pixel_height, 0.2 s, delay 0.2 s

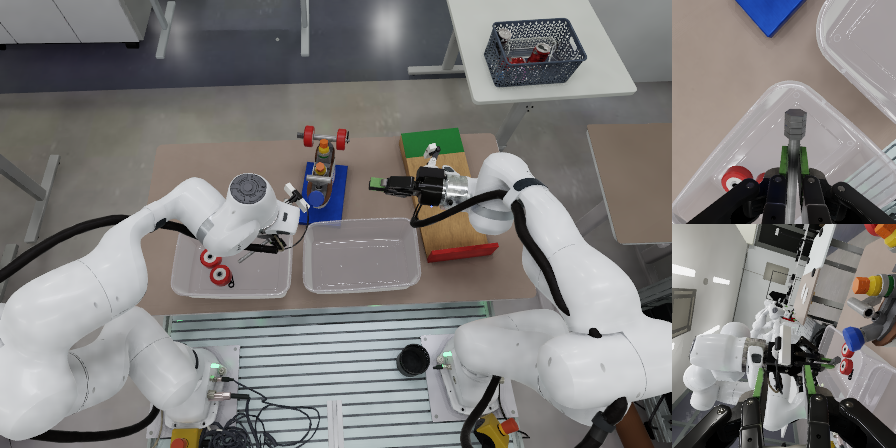R 100 868 523, -99 -1 12, 3 95 32, 35. L -170 1019 444, -2 99 13, 63 11 -77, 10. Camera 1179, 1 90 43, 100 -1 0

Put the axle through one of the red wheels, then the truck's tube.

R374184310500500500499 L286225198505521504490
